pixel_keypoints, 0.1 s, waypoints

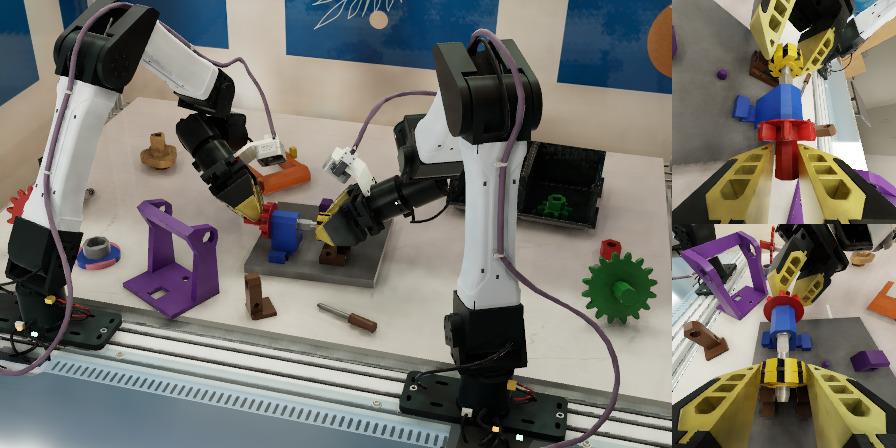R -14 2 1316, -85 36 39, 21 -44 87, 43. L -122 -12 1338, 58 77 -28, -15 -23 -96, 20. Camera 756, 0 -85 -52

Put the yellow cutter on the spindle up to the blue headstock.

R553454500482502515484492486 L379402499419486507422491493
